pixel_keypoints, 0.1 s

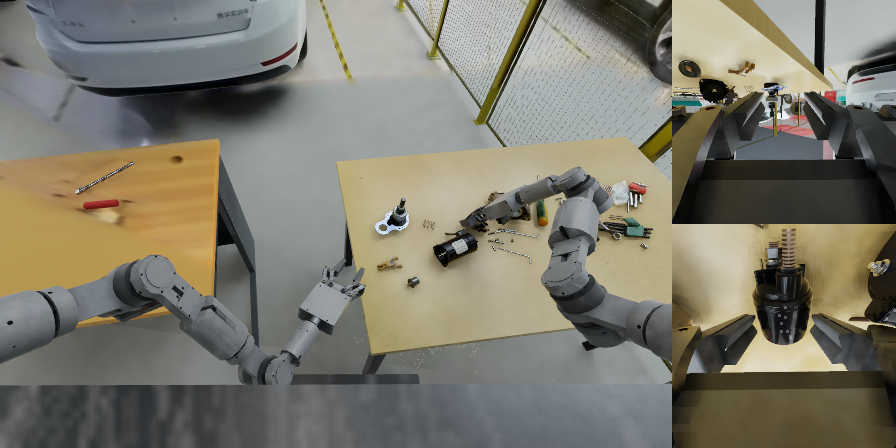R 438 -21 1037, -24 23 94, -80 49 -33, 61. L 43 122 880, 44 -49 75, -88 -39 26, 45. Base. Camera 869, 0 -57 -82

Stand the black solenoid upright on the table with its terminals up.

R665483498644484500626505497 L496609500504557501527575499 B500500500
